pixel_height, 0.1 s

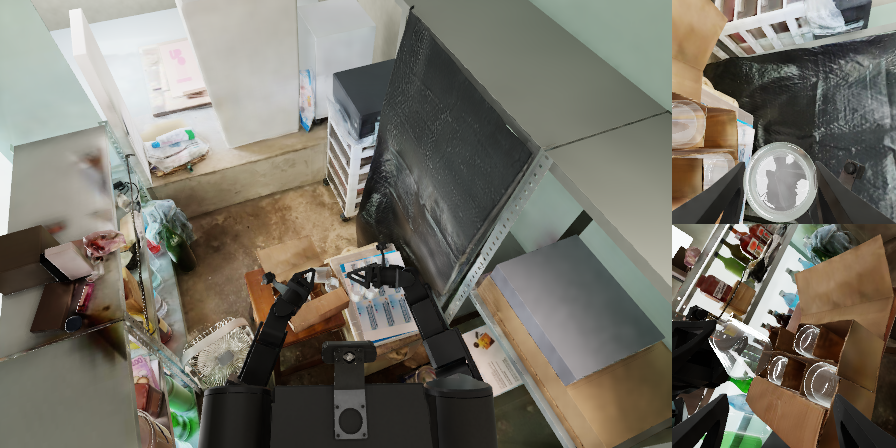R 72 1150 572, -95 25 19, 31 78 54, 67. L -61 1125 553, 46 27 85, 30 -94 14, 44. Camera 1289, 1 84 55, 100 -2 0

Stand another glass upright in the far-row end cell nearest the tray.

R355273132513489487501 L308275171499501509489
